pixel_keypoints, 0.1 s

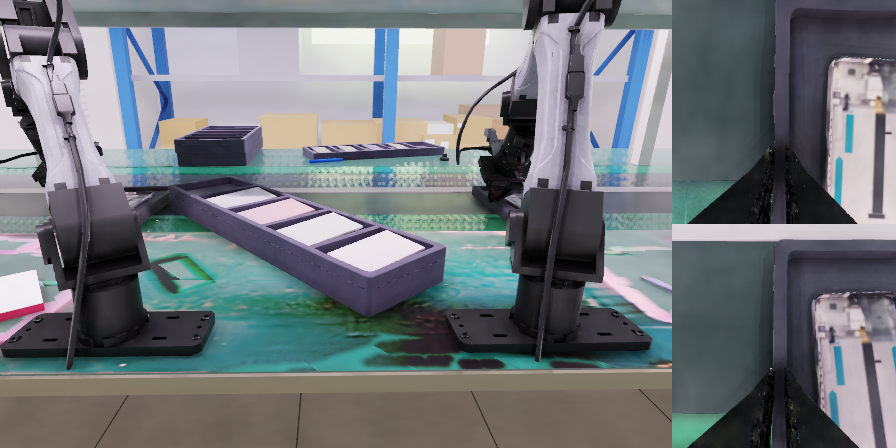R 339 -58 916, -2 60 80, 100 1 2, 10. L -528 -51 897, 1 70 71, 100 -3 2, 11. Camera 263, 0 -95 -32

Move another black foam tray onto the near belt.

R677399500652459500662460500 L223394500254464501245464501
